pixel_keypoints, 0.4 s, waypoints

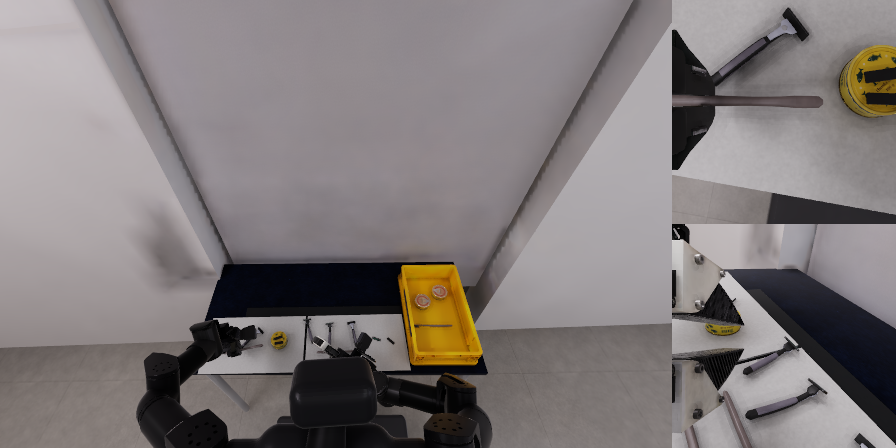R -82 502 1303, -58 -4 82, 58 69 44, 27. L -426 556 1349, 12 57 82, 18 80 -58, 9. Camera 1398, -4 -69 -73

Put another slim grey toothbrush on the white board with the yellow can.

R497691500476670498485680502 L382683501393692508393686501
